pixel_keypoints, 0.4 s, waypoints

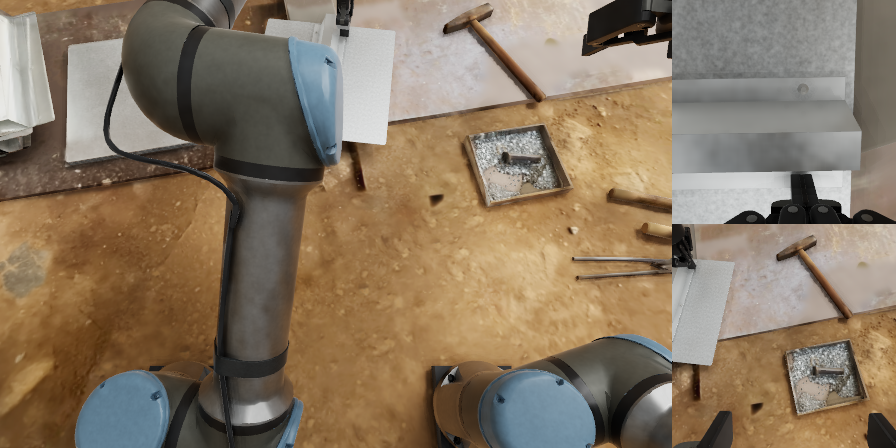R 310 -188 416, -1 -14 99, 100 2 1, 87. L 20 -445 900, -1 35 94, 13 -93 35, 1. Camera 758, 1 -35 -94

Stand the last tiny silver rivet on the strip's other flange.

R884165500738235500841240500 L510146503509211501508217504
